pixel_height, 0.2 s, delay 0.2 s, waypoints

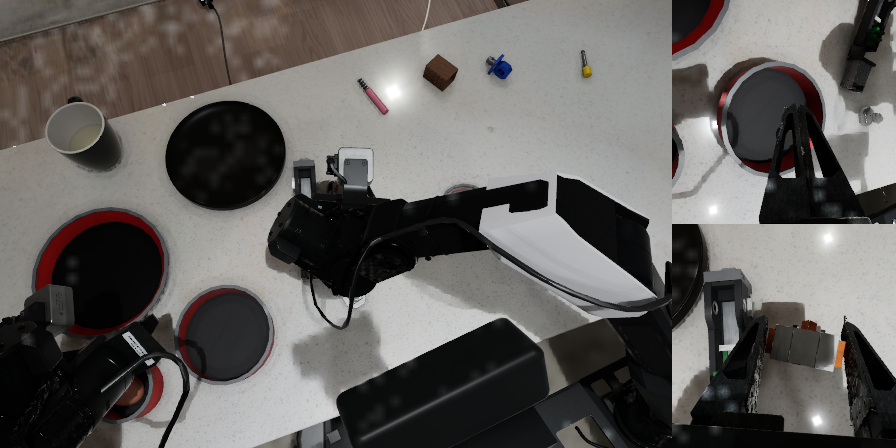R 19 620 259, 1 63 78, 100 6 -6, 43. L -220 556 64, 16 75 64, 83 -46 33, 0. Camera 718, 0 95 32, 100 0 0

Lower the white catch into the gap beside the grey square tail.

R323217089502488497457 L151322163500499500500
